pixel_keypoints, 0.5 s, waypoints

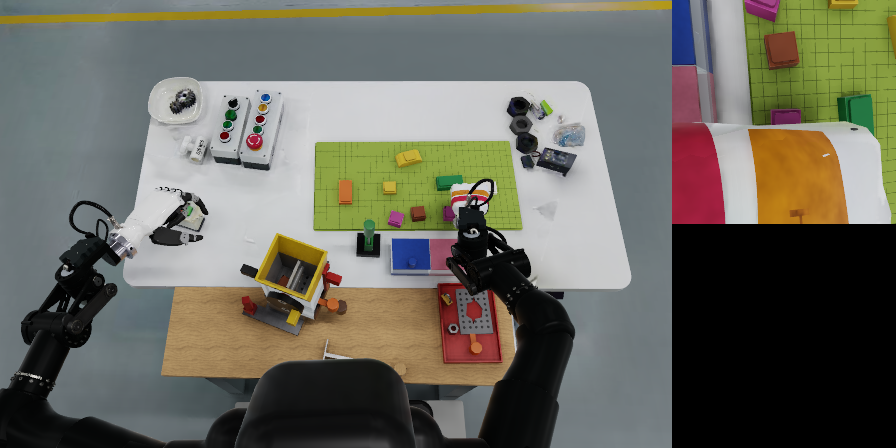R 282 -32 1278, -32 25 92, 6 -96 28, 48, tips -72 105 182, -80 179 201, -69 120 145, -87 120 134, -108 124 127. L -270 3 1077, 83 29 47, 13 -93 34, 45, tips -1 135 173, 3 202 183, 17 144 132, 32 153 122, 53 161 116. Camera 1207, -2 -41 -91

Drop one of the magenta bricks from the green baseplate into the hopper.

R643459509616502508616458509t500501500i500500500 L307474500370478501363527499t500500500i500500500r500500500
